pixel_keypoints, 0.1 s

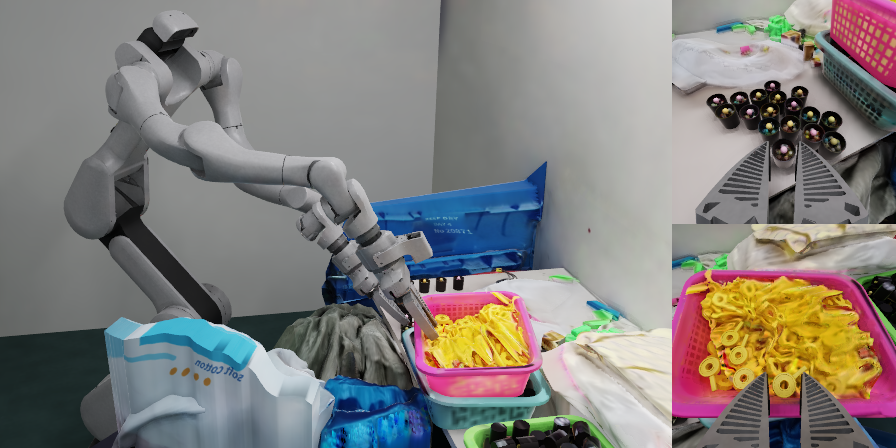R 204 222 1579, 55 80 24, -8 34 -94, 42. L 177 236 1898, 68 73 7, -26 33 -91, 35. Camera 907, 0 -94 -34

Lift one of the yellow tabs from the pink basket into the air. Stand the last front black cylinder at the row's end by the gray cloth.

R565590501594645501595666501 L537586500566645498571629502
